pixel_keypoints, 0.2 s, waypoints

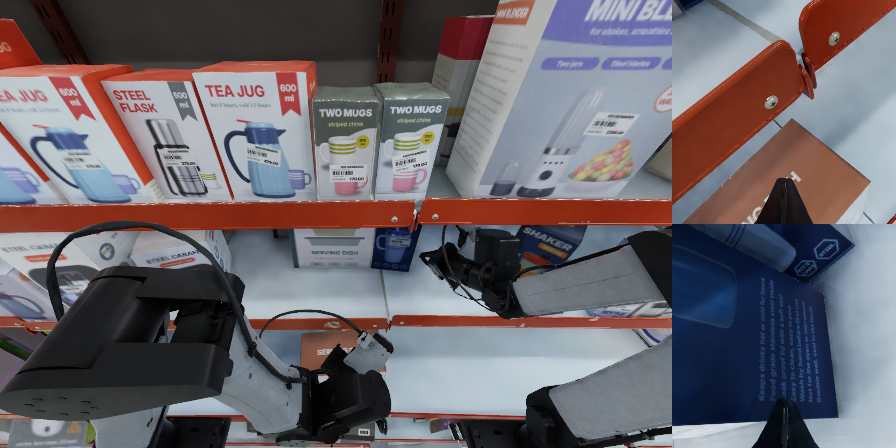R 229 83 636, -42 -17 89, 62 67 42, 0. L 59 272 532, 42 -11 90, 77 58 -28, 0. Camera 883, -1 -77 -64

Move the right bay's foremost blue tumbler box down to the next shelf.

R631563509586540503589547503 L507699521535652508528643510
